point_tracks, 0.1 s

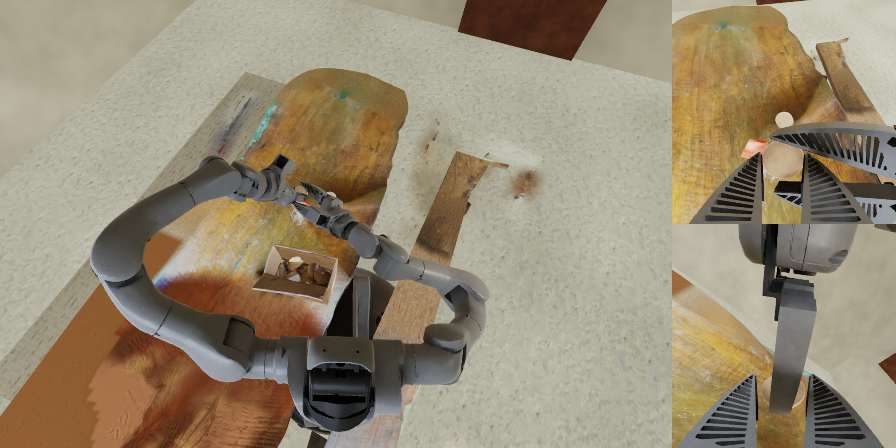R -113 -94 1270, -64 -46 62, 39 -88 -25, 59. L -118 -96 1268, 33 2 94, 81 50 -30, 46. Camera 1259, 1 -51 -86
0: (323.9, 210.9, 1.196)
1: (295.9, 205.4, 1.279)
2: (305.1, 183.0, 1.260)
10: (281.3, 189.8, 1.154)
11: (307.0, 198.8, 1.258)
12: (290.6, 188.8, 1.277)

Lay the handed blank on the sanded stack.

0: (324.0, 211.0, 1.196)
1: (296.2, 205.0, 1.279)
2: (304.9, 183.8, 1.260)
10: (281.3, 189.8, 1.154)
11: (306.7, 198.8, 1.258)
12: (290.8, 189.0, 1.277)
